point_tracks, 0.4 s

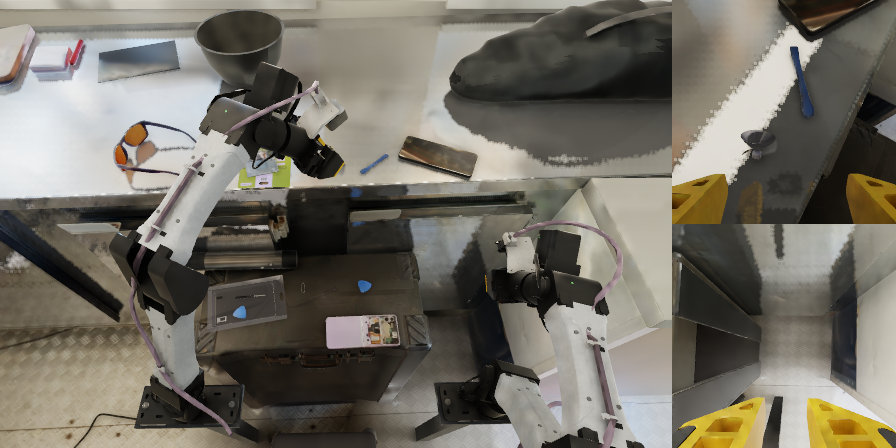R 350 123 797, -3 7 100, 100 -4 4, 20. L -16 -141 748, 62 8 78, 55 67 -50, 60. Camera 859, 1 -56 -83
0: (531.7, 287.5, 0.677)
1: (491.0, 282.1, 0.796)
2: (509.7, 281.2, 0.797)
10: (284.4, 138.5, 0.654)
11: (339.2, 165.5, 0.728)
12: (317.7, 142.5, 0.768)

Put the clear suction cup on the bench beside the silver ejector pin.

10: (295.5, 138.4, 0.705)
11: (347.3, 165.5, 0.772)
12: (330.8, 141.7, 0.812)
